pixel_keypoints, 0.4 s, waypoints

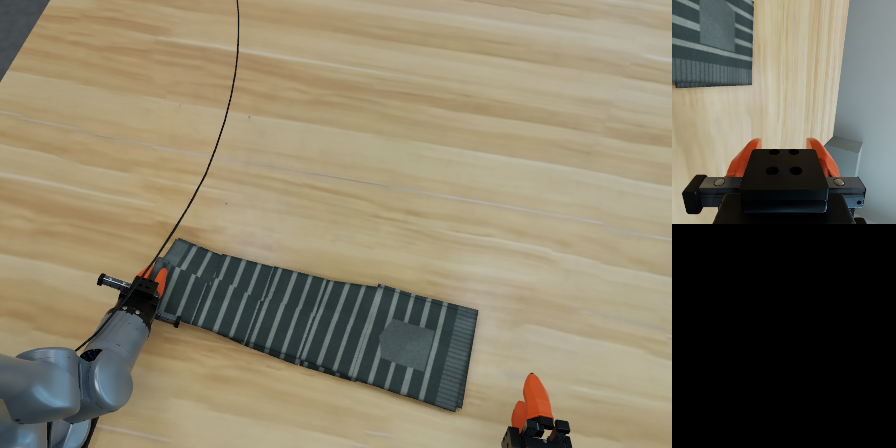R 236 212 707, 13 -56 82, 9 -81 -57, 45. L -282 76 900, 4 -50 86, -92 -35 -16, 12. Camera 918, 0 -39 -92

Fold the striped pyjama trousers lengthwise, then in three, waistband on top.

R704876500681782502697728498 L278611488299534488310542488
